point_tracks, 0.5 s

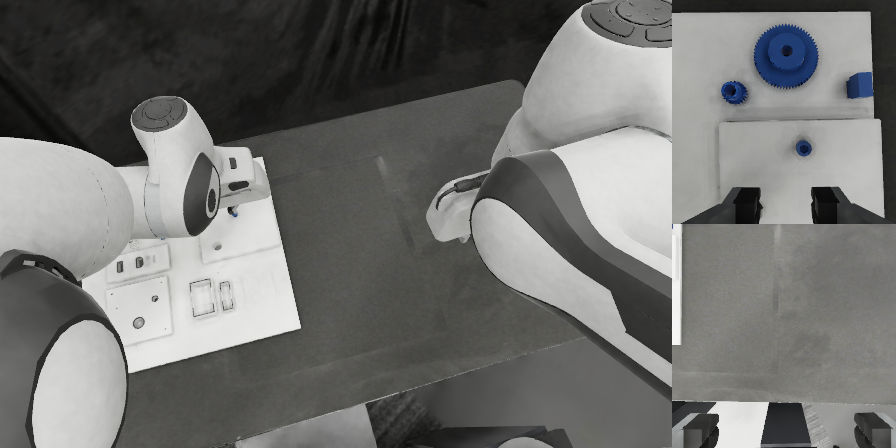R 201 -2 525, 3 46 89, 96 -27 11, 78. L -214 -24 796, 2 41 91, 97 -23 8, 28. Camera 790, -1 -43 -90
0: (539.9, 165.2, 0.419)
1: (464.2, 233.3, 0.520)
2: (537.3, 211.7, 0.530)
10: (200.1, 178.0, 0.687)
11: (233.3, 208.0, 0.798)
12: (207.5, 213.8, 0.795)

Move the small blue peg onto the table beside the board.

0: (539.9, 165.2, 0.419)
1: (464.1, 233.3, 0.520)
2: (537.3, 211.7, 0.531)
10: (212.7, 171.0, 0.714)
11: (241.8, 202.2, 0.825)
12: (216.8, 208.0, 0.820)
